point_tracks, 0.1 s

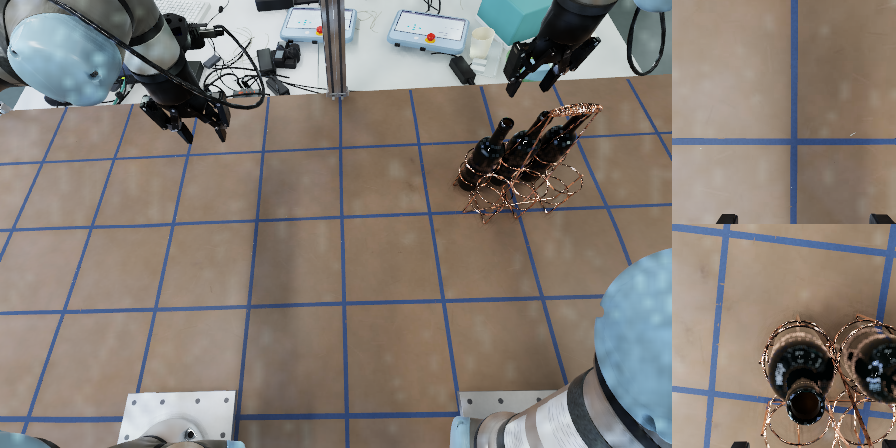R 367 -259 596, 4 42 91, 99 -16 3, 64. L -250 -167 599, 5 41 91, 100 -4 -4, 63. Camera 792, -5 -41 -91
0: (566.8, 26.6, 0.487)
1: (506.0, 92.1, 0.595)
2: (548.6, 85.6, 0.597)
10: (173.6, 86.4, 0.490)
11: (227.6, 136.1, 0.598)
12: (185.4, 138.2, 0.601)

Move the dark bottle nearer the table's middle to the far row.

0: (578.9, 8.4, 0.461)
1: (513.1, 80.2, 0.569)
2: (557.6, 73.4, 0.571)
10: (173.6, 86.4, 0.490)
11: (227.7, 136.0, 0.598)
12: (185.3, 138.2, 0.601)
